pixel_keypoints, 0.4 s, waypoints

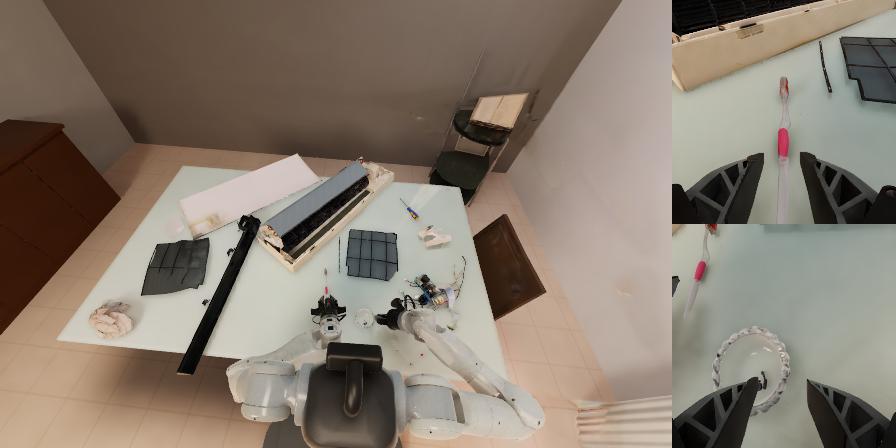R 187 402 1105, -47 20 86, 88 7 47, 35. L -40 337 1180, -7 -35 93, 100 -4 6, 27. Camera 1176, 2 -64 -77

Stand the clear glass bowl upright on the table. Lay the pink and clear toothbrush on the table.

R556641536534638536542636530 L492639520497612518485613518
